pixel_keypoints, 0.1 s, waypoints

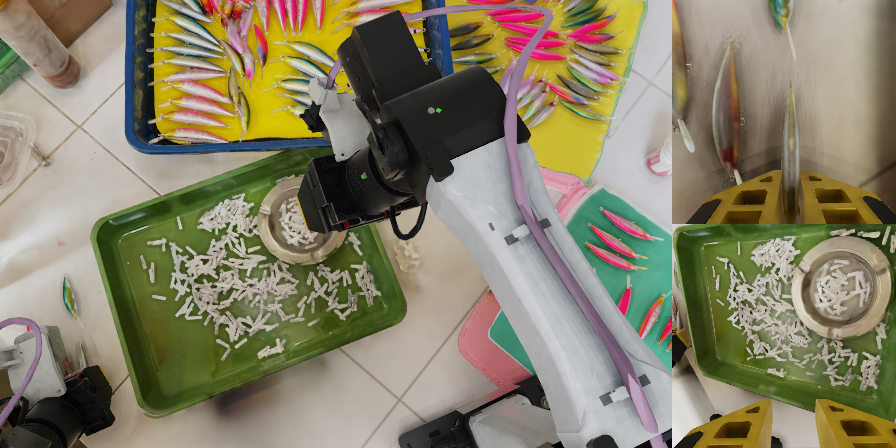R -9 -15 602, -46 26 85, 83 -22 51, 22. L -308 195 729, -3 -23 97, 91 -41 -7, 7. Camera 768, 0 -23 -97

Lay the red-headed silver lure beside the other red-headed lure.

R557410499480470507511458501 L216822509267735508254744508
